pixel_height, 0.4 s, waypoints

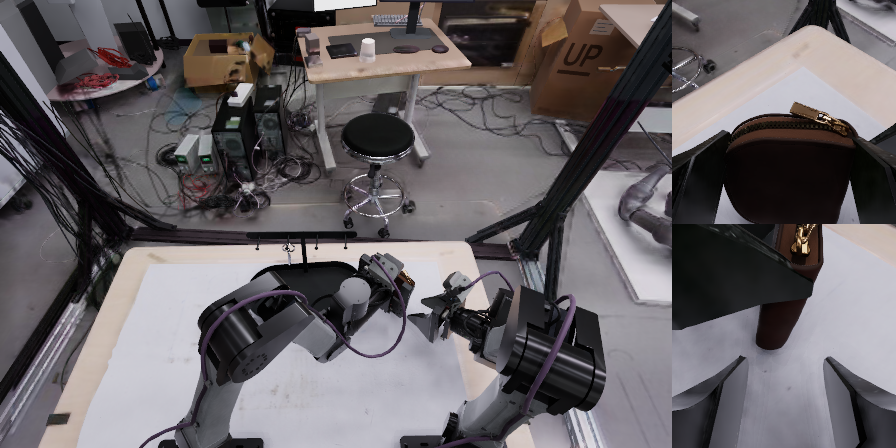R 188 763 383, -75 21 63, 66 10 75, 53. L 137 717 440, 67 9 73, 74 0 -68, 78. Camera 809, -1 76 65, 100 1 0

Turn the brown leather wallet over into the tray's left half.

R407308035482502516495 L397278092499500501460
